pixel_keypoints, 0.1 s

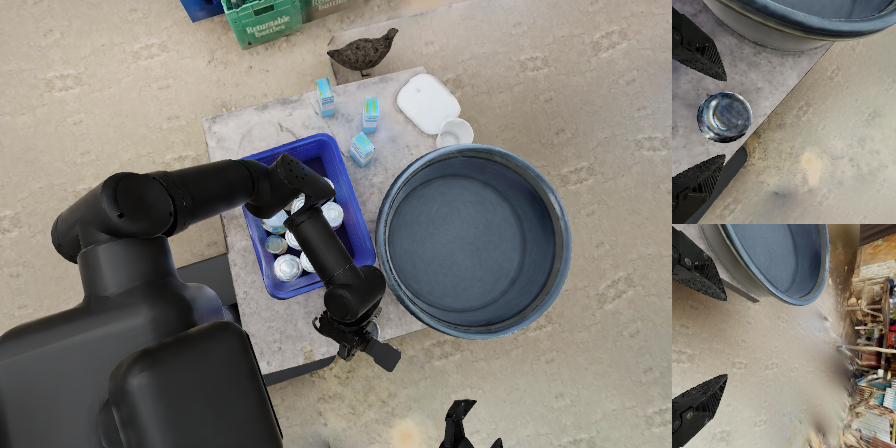R 357 443 863, 68 -35 65, 53 84 -11, 94. L 83 292 999, 29 30 91, -54 84 -10, 95. Camera 1113, 1 -12 -99

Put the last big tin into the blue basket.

R629840500637748500667818500 L519658508519686508540635507
